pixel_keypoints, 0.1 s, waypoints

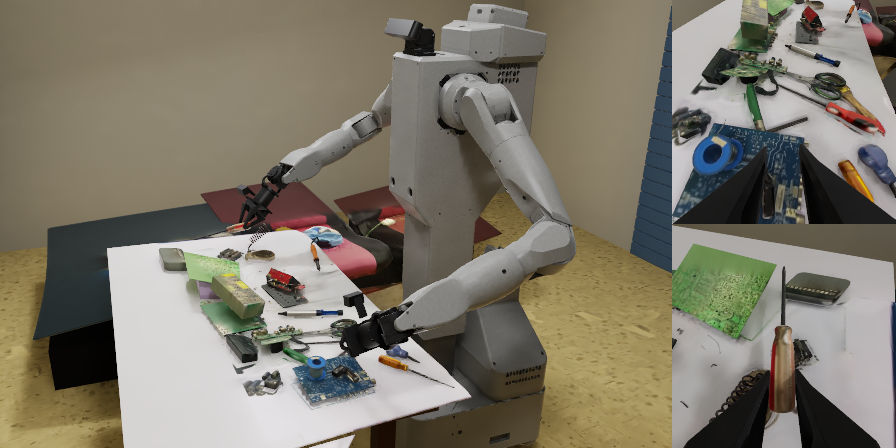R -319 2 2246, -58 79 -19, -61 -26 75, 27. L 31 283 1552, -45 31 84, 83 -21 52, 34. Camera 888, 0 -94 -34

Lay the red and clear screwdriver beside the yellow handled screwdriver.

R433457462421503455413499448 L524617545516629544495637546
